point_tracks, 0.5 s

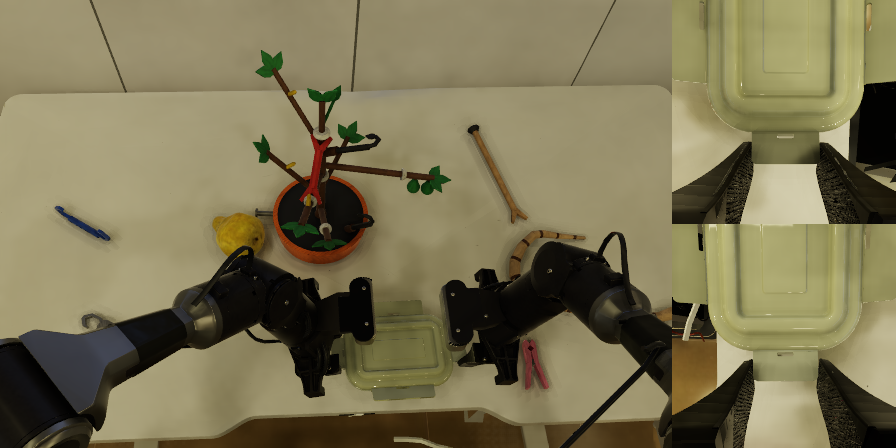R 172 159 825, -33 49 81, -7 -86 50, 41. L -7 168 816, 31 46 83, 6 86 -50, 41. Camera 855, 3 -50 -86
0: (517.0, 309.4, 0.728)
1: (470.0, 366.4, 0.809)
2: (462.1, 321.9, 0.840)
10: (298.0, 322.0, 0.716)
11: (332.1, 375.3, 0.800)
12: (329.3, 330.1, 0.831)

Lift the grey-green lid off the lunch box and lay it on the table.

0: (486.8, 297.7, 0.701)
1: (440.6, 354.2, 0.785)
2: (435.3, 312.2, 0.813)
10: (256.8, 308.0, 0.689)
11: (295.7, 364.7, 0.774)
12: (295.2, 322.4, 0.803)
